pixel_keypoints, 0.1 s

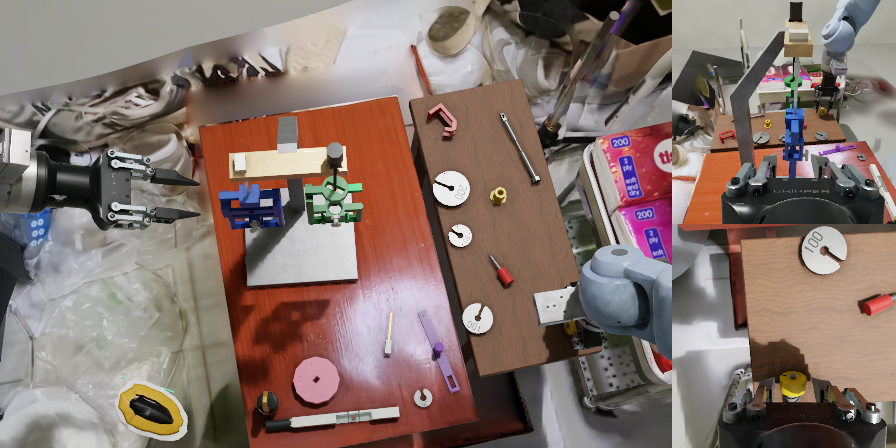R 352 151 1355, 6 25 97, -14 -96 25, 41. L -176 -31 1103, 87 9 49, 8 95 -30, 38. Camera 1352, 0 -30 -95

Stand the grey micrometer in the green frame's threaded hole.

R750632500738678500730622500 L259447500
